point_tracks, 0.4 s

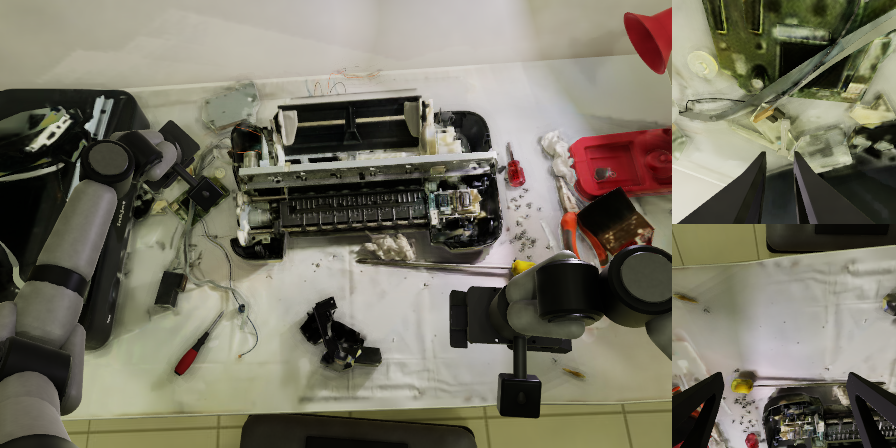R 207 138 718, 6 38 92, -100 -4 8, 89. L -282 -100 965, -13 8 99, -66 73 -15, 20. Camera 888, -6 -36 -93
0: (520.8, 309.2, 0.607)
1: (541.3, 334.3, 0.713)
2: (454.4, 329.7, 0.722)
10: (159.6, 151.8, 0.846)
11: (164.0, 174.4, 0.962)
12: (180.3, 157.9, 0.968)

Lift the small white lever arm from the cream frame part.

10: (160.0, 151.5, 0.847)
11: (163.9, 174.0, 0.963)
12: (180.3, 157.5, 0.969)
